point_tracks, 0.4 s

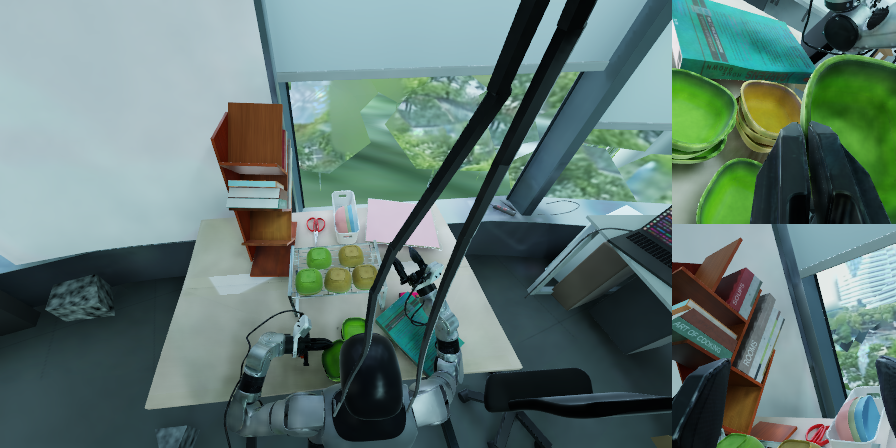R 196 89 837, -47 -85 24, 78 -27 56, 69. L -17 351 829, 98 6 20, 16 34 -93, 2. Camera 1021, -1 -67 -74
0: (424.6, 290.7, 0.808)
1: (392.3, 259.2, 0.812)
2: (411.9, 249.2, 0.862)
10: (288.7, 344.5, 0.805)
11: (330.6, 346.4, 0.818)
12: (329.5, 341.0, 0.839)

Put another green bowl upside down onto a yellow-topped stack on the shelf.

0: (400.5, 290.4, 0.816)
1: (371.8, 258.7, 0.797)
2: (389.8, 247.9, 0.856)
10: (288.4, 337.2, 0.799)
11: (330.8, 335.2, 0.793)
12: (330.5, 330.4, 0.812)
